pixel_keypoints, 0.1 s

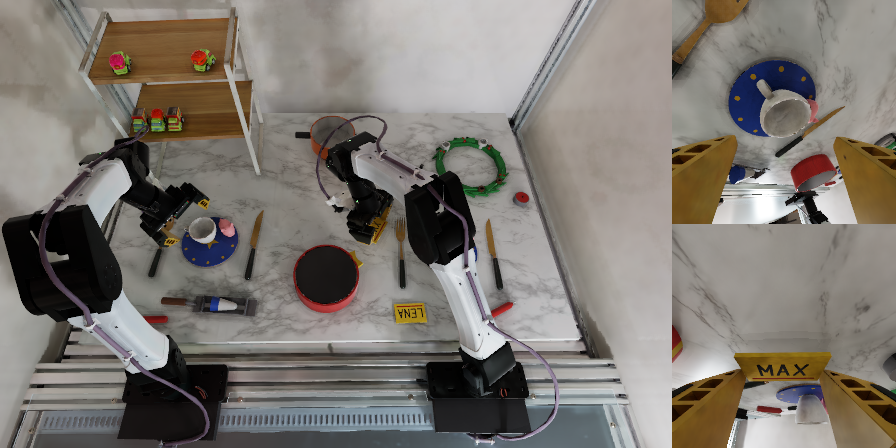R 100 9 932, 29 62 73, 49 -75 44, 69. L -339 -5 873, 29 36 89, 63 -77 10, 88. Camera 850, 1 -50 -86

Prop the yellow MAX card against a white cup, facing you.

R532458493534524500550487494 L317465500371468500338526499
